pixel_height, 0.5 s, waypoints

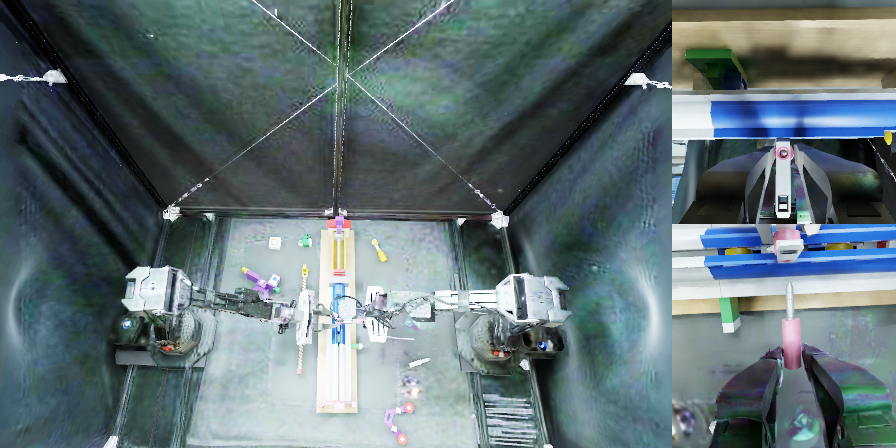R 115 1110 240, -25 97 0, 1 0 100, 12. L 21 1120 240, 85 52 -1, 1 -1 100, 16. Camera 1216, 2 89 45, 100 -2 0

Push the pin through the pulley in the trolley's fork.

R364321105500500503488 L335322097500500499484
